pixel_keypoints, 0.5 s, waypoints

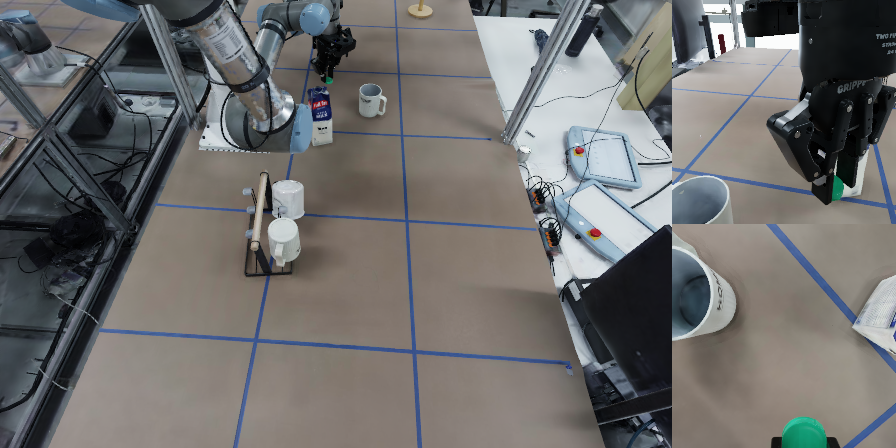R -32 -533 1303, -3 53 85, -72 58 -39, 33. L -4 -616 1330, 14 98 -12, -99 12 -9, 88. Camera 916, 0 -57 -82

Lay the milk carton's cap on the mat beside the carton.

R492277589494317576491321586 L517164518510209519535206519
